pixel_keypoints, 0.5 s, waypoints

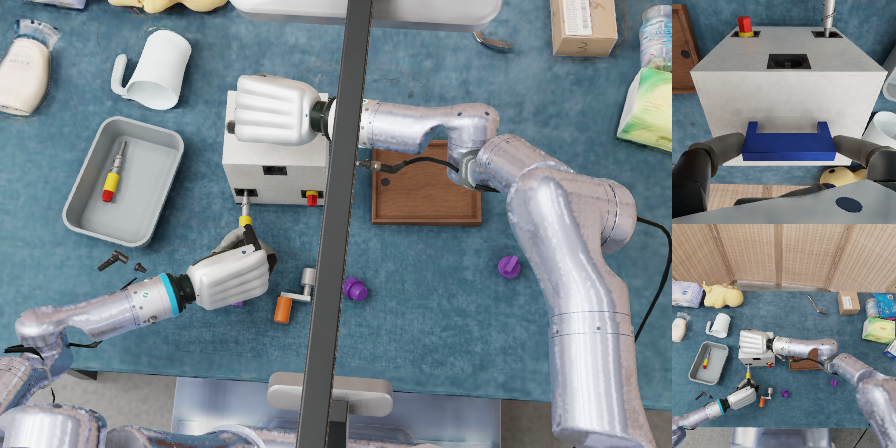R -79 -135 1122, 0 -1 100, -100 -2 0, 69, tips 1 90 125, -10 149 141, -17 88 82, -34 80 76, -54 84 76. L -132 26 1214, 3 -47 88, 100 3 -2, 14, tips -10 102 115, 7 116 144, 12 80 78, 30 77 73, 48 81 67. Camera 1221, 0 -30 -95

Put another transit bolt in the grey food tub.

R434334500457351500426349500i500500500 L370610482382549488369546484t500500500
